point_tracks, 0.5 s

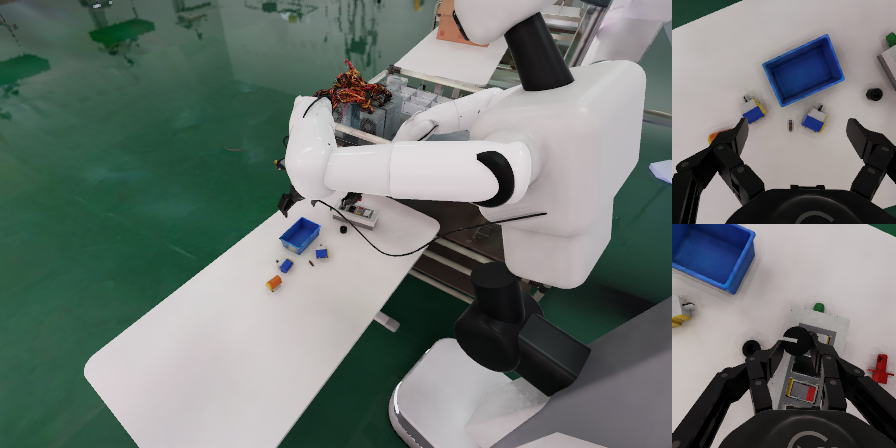R 43 -91 1334, -54 52 66, 17 -70 69, 28. L -122 -43 1124, -15 49 86, 85 -38 37, 97. Camera 997, 0 -70 -71
0: (364.8, 182.6, 1.254)
1: (345.9, 205.0, 1.317)
2: (347.7, 197.1, 1.350)
10: (301.6, 190.3, 1.021)
11: (314.5, 204.7, 1.146)
12: (283.5, 217.6, 1.103)

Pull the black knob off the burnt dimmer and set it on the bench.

0: (371.2, 195.2, 1.230)
1: (352.4, 217.6, 1.292)
2: (352.5, 211.8, 1.315)
